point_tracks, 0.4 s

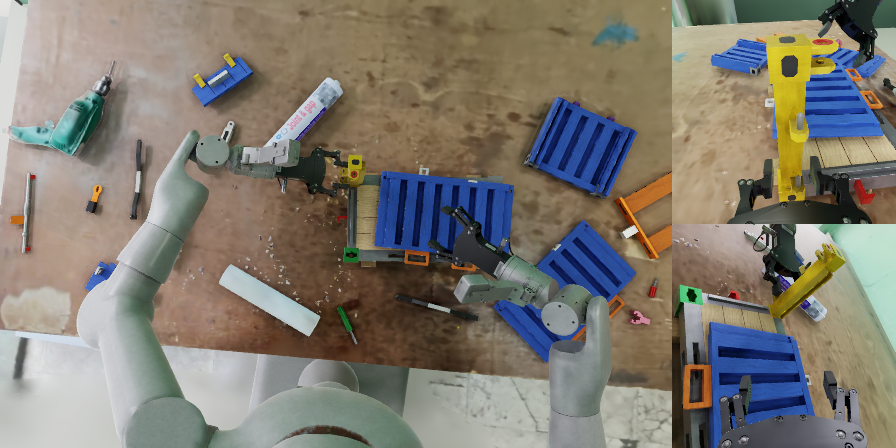R 200 9 1007, -72 -51 47, 22 -81 -54, 71. L 12 -98 1073, 96 11 25, -8 99 -13, 37. Camera 1150, 0 -12 -99
0: (497.9, 263.7, 0.952)
1: (434.7, 248.0, 1.032)
2: (450.7, 209.0, 0.983)
10: (282.9, 166.6, 1.043)
11: (340.9, 189.0, 1.070)
12: (343.2, 161.3, 1.077)

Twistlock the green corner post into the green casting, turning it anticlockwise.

0: (497.8, 263.7, 0.951)
1: (434.7, 248.0, 1.032)
2: (450.7, 209.0, 0.983)
10: (257.2, 165.9, 1.033)
11: (317.5, 186.4, 1.057)
12: (318.9, 157.8, 1.065)
